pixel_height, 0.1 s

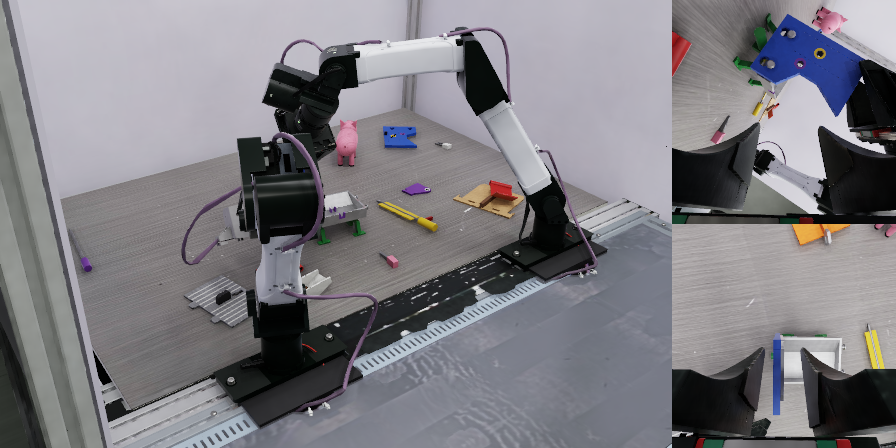R -64 587 1263, -29 69 66, 90 -4 44, 39. L -44 632 1147, 18 44 88, -24 -85 47, 65. Camera 745, 0 50 86, 100 0 0

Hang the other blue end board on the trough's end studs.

R301154173501501505501 L311208113500500500499
